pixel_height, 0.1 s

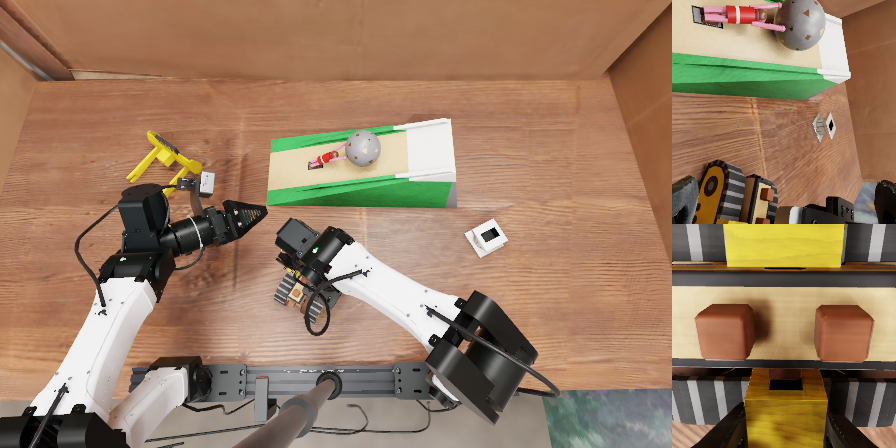R -14 779 133, -1 100 -1, 51 1 86, 32. L -156 660 246, 80 39 46, 50 -85 -16, 83. Camera 850, 0 95 33, 100 0 0

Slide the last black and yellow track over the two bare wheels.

R323282072502500502468 L253215189500500500499
